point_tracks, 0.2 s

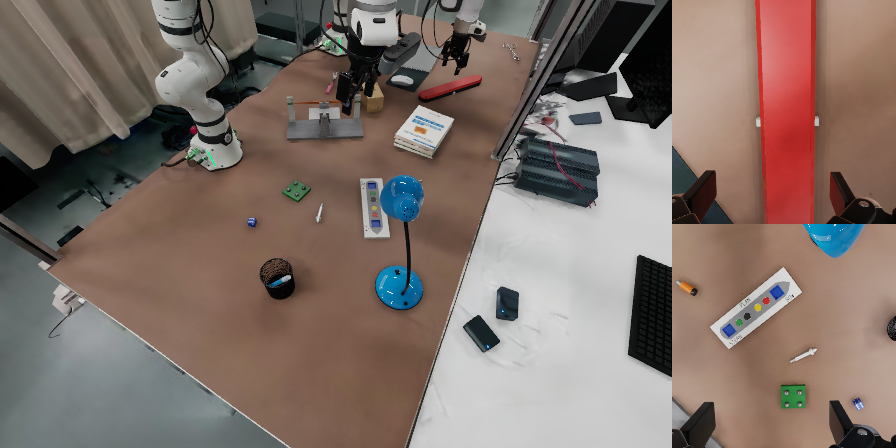R 51 -285 727, -7 55 83, -58 66 -48, 89. L 543 -732 1447, -1 59 81, 43 73 -52, 89. Camera 849, -1 -59 -81
0: (364.5, 53.9, 0.627)
1: (369.3, 94.6, 0.753)
2: (344.3, 115.8, 0.701)
10: (458.5, 43.6, 1.349)
11: (457.2, 75.9, 1.418)
12: (442.9, 65.2, 1.475)

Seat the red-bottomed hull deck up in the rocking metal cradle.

10: (459.1, 48.1, 1.357)
11: (458.5, 79.9, 1.426)
12: (443.8, 69.4, 1.483)
